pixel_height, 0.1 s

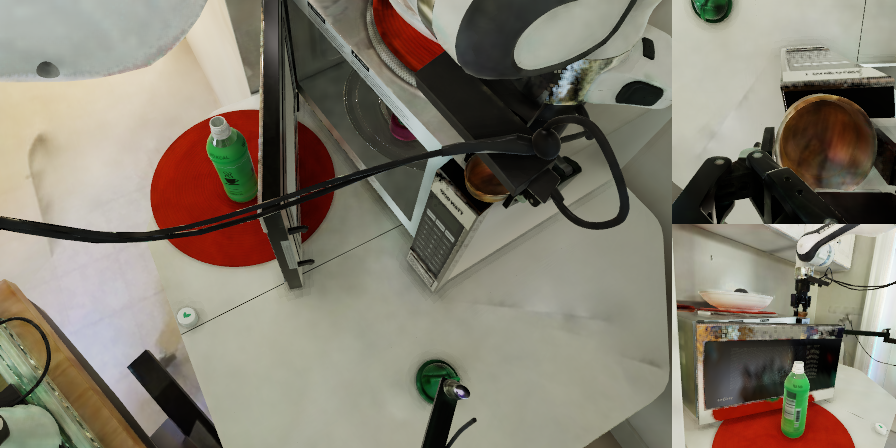R 180 433 281, 0 100 0, -50 0 87, 64. Camera 737, -1 89 46, 100 1 0

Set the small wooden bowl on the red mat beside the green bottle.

R492179305500500500460
